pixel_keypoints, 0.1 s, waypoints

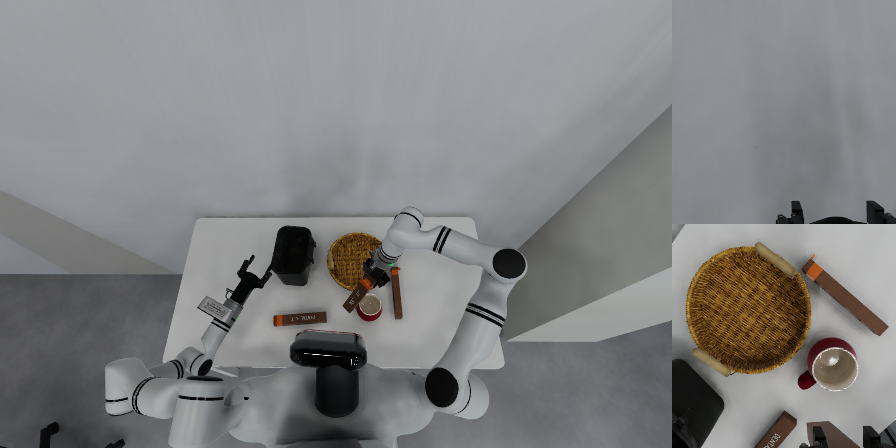R 108 166 1024, -14 51 85, 66 69 -30, 34. L -240 128 1080, 44 -78 44, 89 44 -10, 58. Camera 1269, -2 -49 -87

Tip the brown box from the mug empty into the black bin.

R553548503528570486537588488 L404613454443585461427563468
